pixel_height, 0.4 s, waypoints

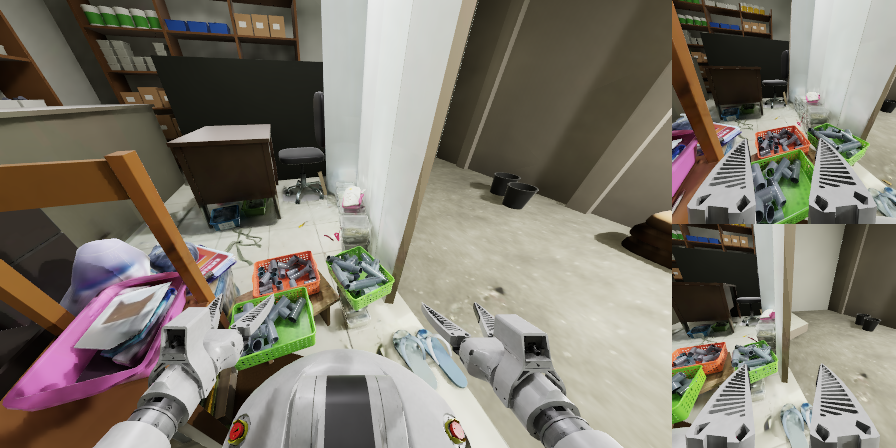R 286 442 292, 1 37 93, 100 -1 0, 119. L -227 424 305, 2 32 95, 100 -1 -2, 119. Base. Camera 759, 0 55 84, 100 0 0

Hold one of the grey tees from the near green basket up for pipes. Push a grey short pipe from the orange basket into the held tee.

R450308316500500500499 L246299334500500500499 B516510498
